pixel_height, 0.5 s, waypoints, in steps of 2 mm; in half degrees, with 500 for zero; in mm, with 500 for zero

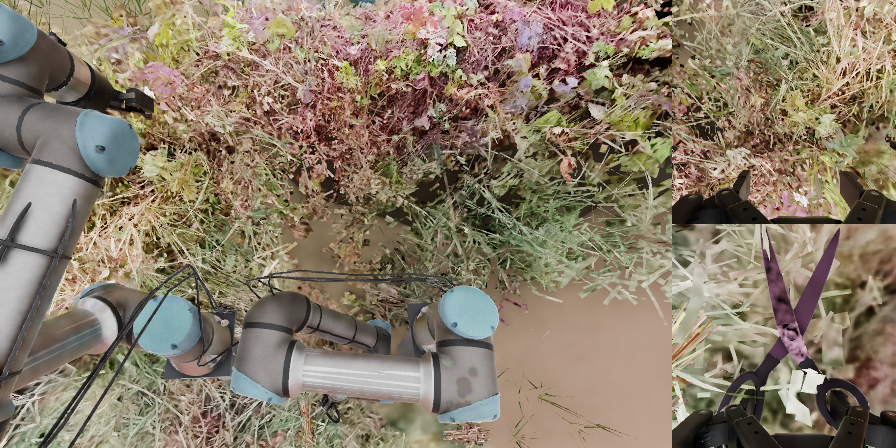R 11 1361 89, -3 100 -2, 62 4 79, 77. L -424 533 549, -4 88 46, -100 -2 -6, 88. Camera 1624, 0 87 49, 100 -1 0

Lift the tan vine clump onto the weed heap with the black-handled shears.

R337393135500500500449 L127116546500500500501
